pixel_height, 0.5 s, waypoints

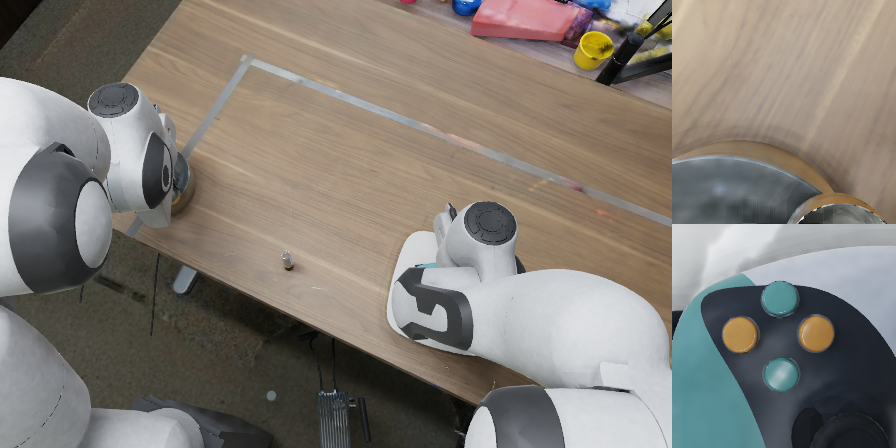R 205 969 269, 0 100 0, 15 0 -99, 67. L -310 942 443, 0 100 0, 4 0 -100, 4. Camera 1010, 0 93 36, 100 0 0

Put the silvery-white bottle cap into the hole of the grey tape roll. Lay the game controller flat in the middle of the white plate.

R450280041500500500490 L150168080500500500497
